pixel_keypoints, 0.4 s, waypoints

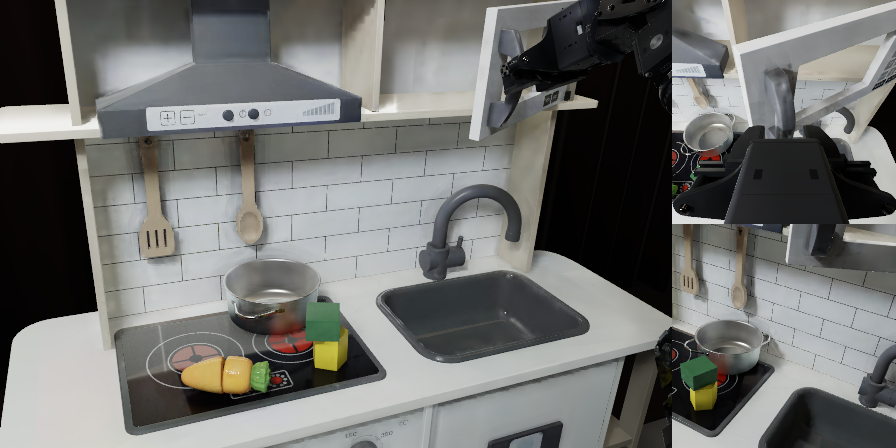R 176 -133 559, -34 9 94, 93 -15 35, 28. Camera 410, 3 -92 -38

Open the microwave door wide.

R746207445625295457677291459
